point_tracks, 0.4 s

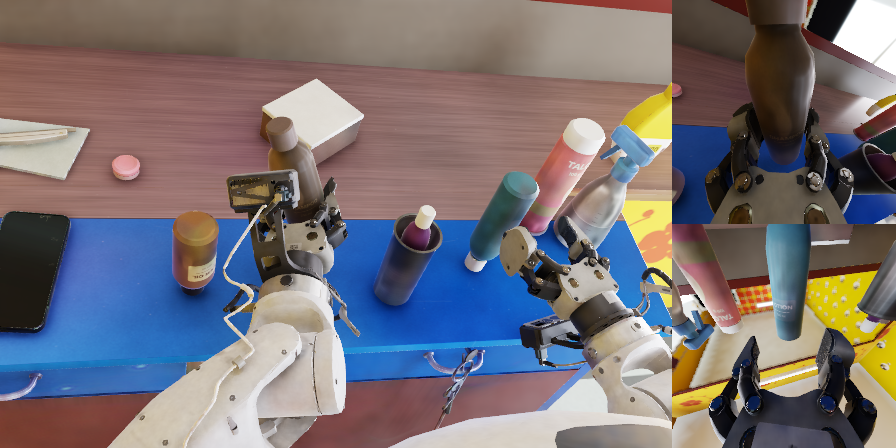R 240 6 809, -41 -76 51, -89 21 -41, 82. L -40 -38 802, 2 -75 67, 98 -10 -14, 55. Camera 1588, 19 -63 -75
0: (595.2, 311.5, 0.748)
1: (566.8, 220.6, 0.830)
2: (501.8, 238.4, 0.788)
10: (297.1, 271.9, 0.722)
11: (333.7, 188.7, 0.797)
12: (272.3, 195.7, 0.808)

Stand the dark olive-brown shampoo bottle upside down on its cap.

0: (595.2, 311.5, 0.748)
1: (566.9, 220.6, 0.830)
2: (501.7, 238.4, 0.788)
10: (260.2, 267.3, 0.646)
11: (282.7, 164.8, 0.709)
12: (254.4, 194.2, 0.742)
